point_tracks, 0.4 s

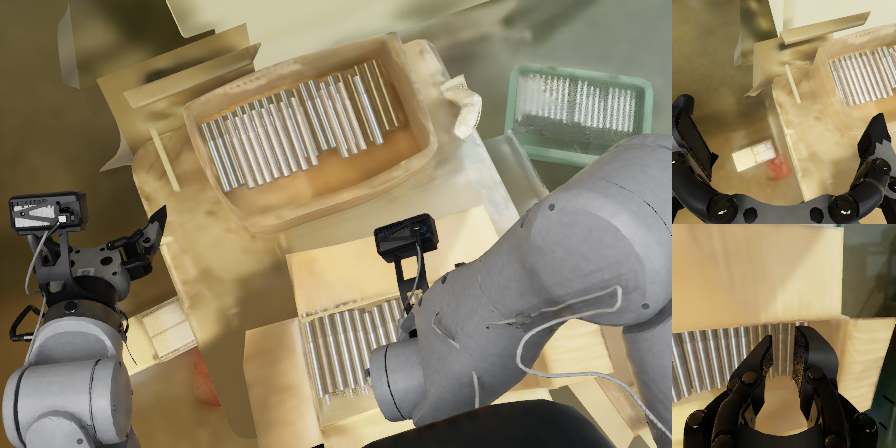R 150 75 1052, 23 -30 92, 90 -30 -32, 17. L -258 -11 941, -7 -72 69, 99 -10 -1, 121. Camera 1170, 0 -17 -99
0: (445.4, 323.9, 0.942)
1: (442.7, 288.4, 1.058)
2: (470.4, 280.4, 1.047)
10: (90.1, 298.1, 0.857)
11: (167.2, 207.9, 0.940)
12: (41.9, 220.8, 0.941)

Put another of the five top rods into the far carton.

0: (482.2, 369.8, 0.995)
1: (480.7, 330.5, 1.110)
2: (506.2, 323.2, 1.097)
